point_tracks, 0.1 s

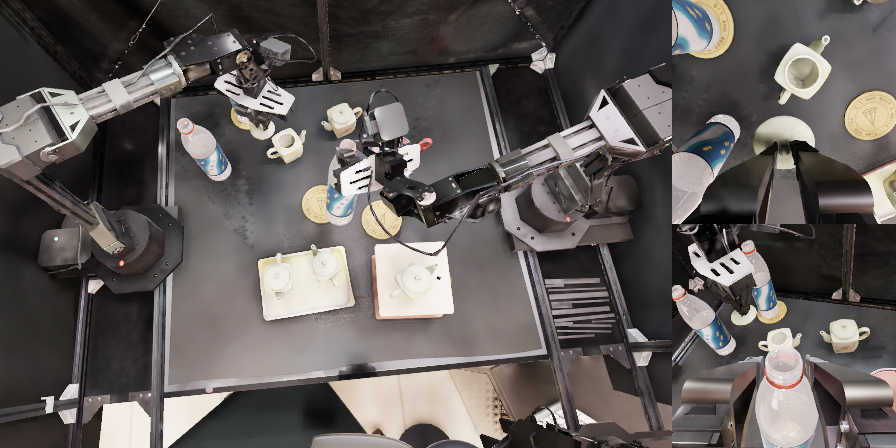R 21 -135 721, -50 -52 69, 86 -37 34, 33. L -157 -210 851, -2 32 95, 91 41 -12, 8. Camera 933, -1 -30 -95
0: (387.2, 177.9, 0.638)
1: (335.0, 152.6, 0.712)
2: (360.3, 143.4, 0.730)
10: (251.0, 87.3, 0.737)
11: (267.3, 126.3, 0.849)
12: (255.5, 121.2, 0.853)

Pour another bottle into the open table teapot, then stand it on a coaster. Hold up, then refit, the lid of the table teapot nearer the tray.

0: (422.5, 206.9, 0.655)
1: (374.9, 171.1, 0.726)
2: (384.0, 165.8, 0.730)
10: (271.4, 90.1, 0.781)
11: (284.3, 125.2, 0.894)
12: (276.2, 121.9, 0.897)
